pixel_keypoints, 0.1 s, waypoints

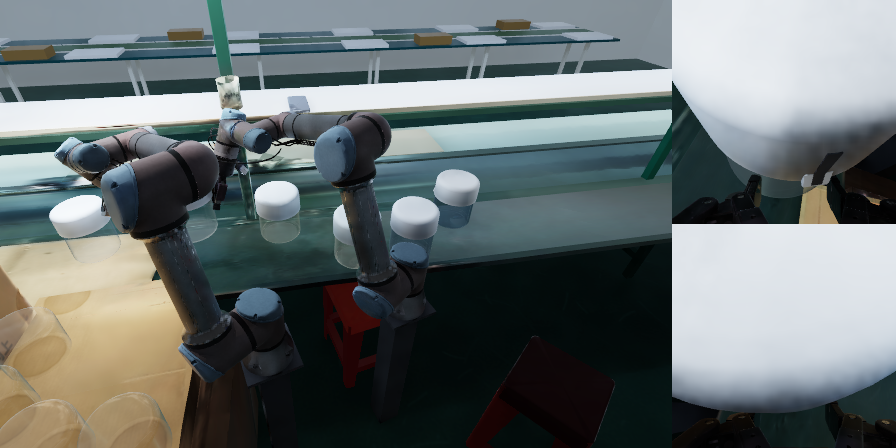R -415 -68 1285, -29 90 32, -40 -42 82, 61. L -569 -30 1216, 55 57 61, 40 46 -79, 60. Camera 969, 0 -79 -61

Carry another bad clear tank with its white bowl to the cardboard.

R378428502373483505371471499 L287459502319500505319486499
